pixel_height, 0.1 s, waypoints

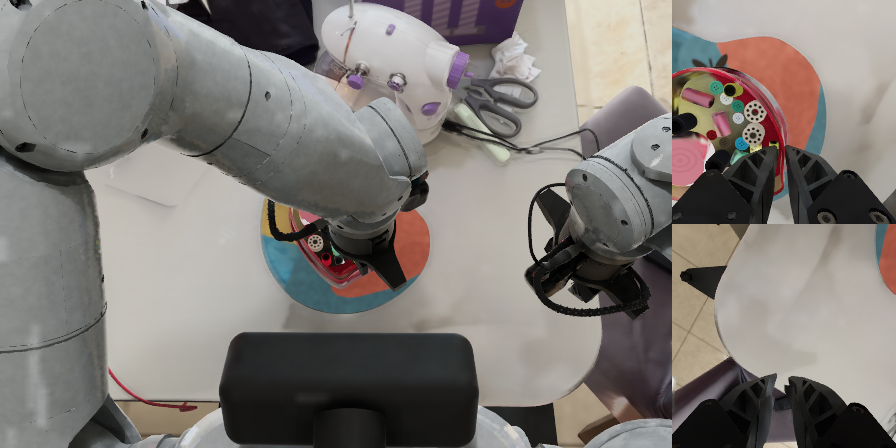R 219 792 256, 0 100 0, -52 0 85, 13. L -13 836 298, 0 100 0, 52 0 -85, 5. Camera 886, -5 92 38, 100 5 0

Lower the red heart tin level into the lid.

R574277095500500499502 L362259051500500500507
